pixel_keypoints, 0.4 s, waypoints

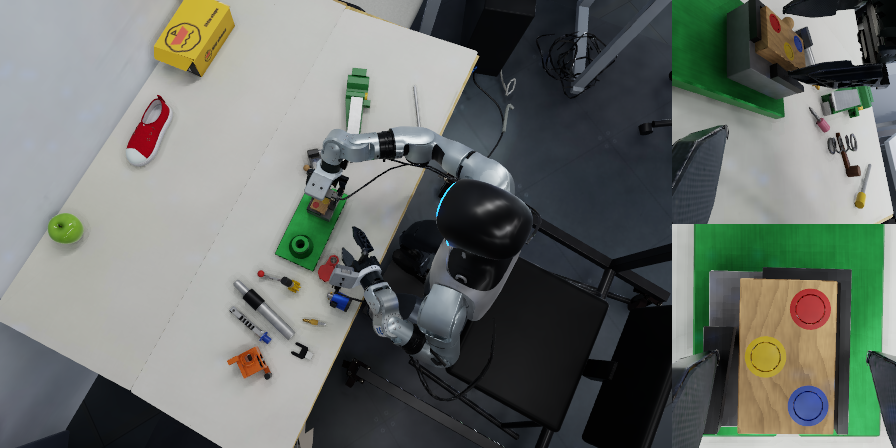R -35 -70 1147, -20 64 74, -91 -40 10, 63. L 33 41 1070, -41 -76 50, 27 -63 -73, 80. Camera 1159, 0 -24 -97

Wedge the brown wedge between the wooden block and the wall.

R500394484506459485473436486 L537588500
